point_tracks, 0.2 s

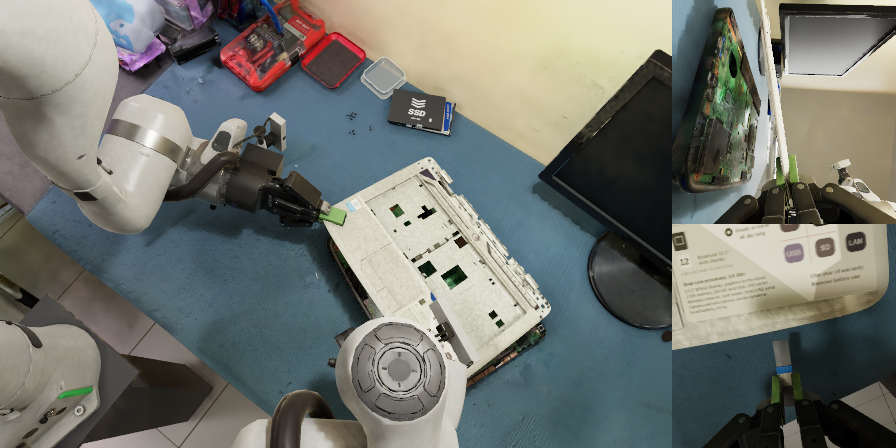R 43 212 680, -1 32 95, 53 81 -26, 12. L 0 -9 735, 94 34 -2, 14 -44 -88, 5. Camera 803, 0 -32 -95
0: (374.1, 376.7, 0.566)
1: (360.8, 368.4, 0.684)
2: (373.3, 389.0, 0.676)
10: (260.6, 190.7, 0.737)
11: (337.6, 214.1, 0.724)
12: (335.1, 221.7, 0.746)

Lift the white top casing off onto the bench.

0: (365.4, 382.1, 0.566)
1: (356.5, 376.3, 0.682)
2: (364.5, 389.6, 0.677)
10: (238.9, 179.9, 0.735)
11: (316.0, 202.5, 0.724)
12: (314.7, 209.1, 0.741)
